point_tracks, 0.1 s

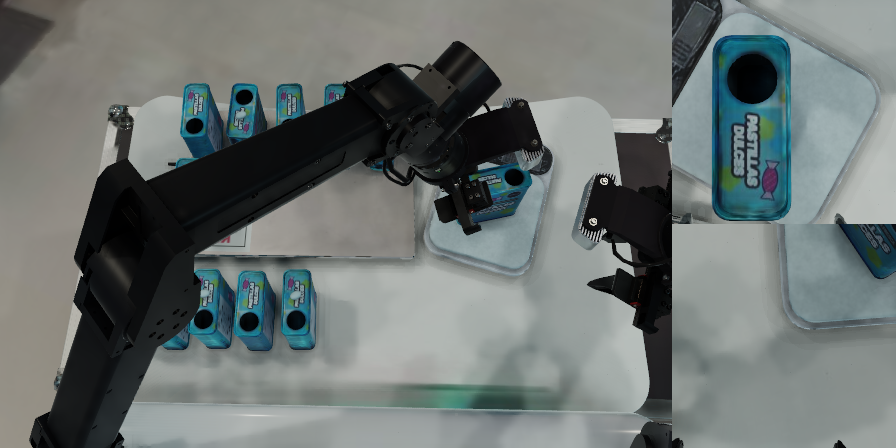R 296 41 719, -36 21 91, 38 -86 35, 55. L 156 -50 778, 48 23 85, 22 90 -37, 50. Camera 872, -4 -36 -93
0: (701.1, 241.4, 0.610)
1: (597.7, 292.2, 0.706)
2: (614.2, 232.1, 0.732)
10: (431.6, 148.5, 0.676)
11: (476.2, 207.9, 0.765)
12: (458.9, 155.8, 0.790)

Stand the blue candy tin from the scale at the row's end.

0: (657.0, 173.5, 0.640)
1: (571.6, 242.6, 0.732)
2: (570.6, 181.6, 0.759)
10: (377.0, 159.5, 0.667)
11: (431.4, 206.2, 0.761)
12: (402.8, 157.4, 0.785)
